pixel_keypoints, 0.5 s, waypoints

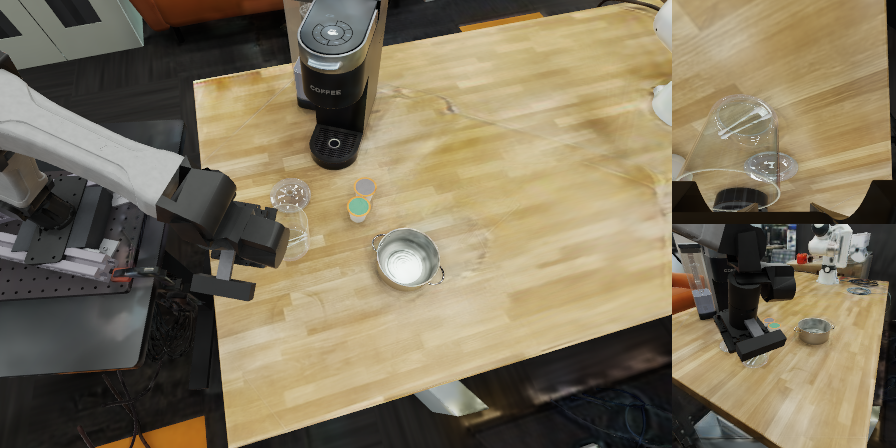R -144 -21 628, 5 9 99, -98 -16 7, 46. Camera 664, -1 -45 -89

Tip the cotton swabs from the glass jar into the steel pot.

R407479533444495526413488527
